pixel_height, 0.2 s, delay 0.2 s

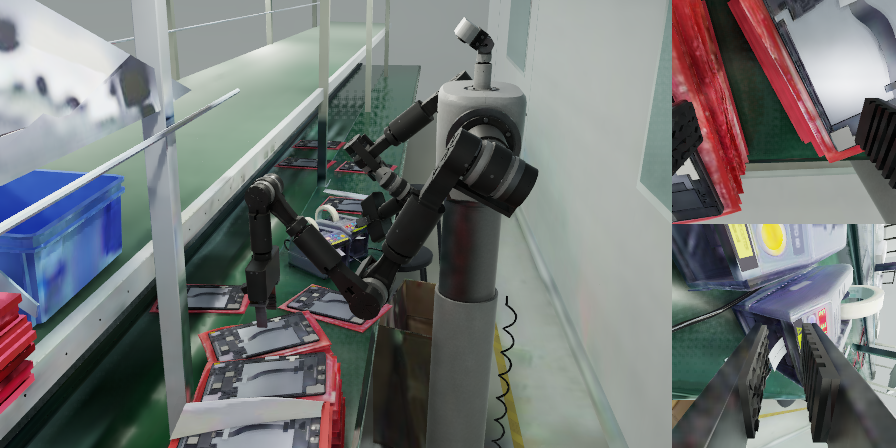R 82 773 2071, -48 61 63, -26 -79 56, 17. L -160 723 1379, 3 100 1, 15 -1 99, 80. Camera 930, 0 34 94, 100 0 0

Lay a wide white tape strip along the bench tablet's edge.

R372231138517481503499 L267313207
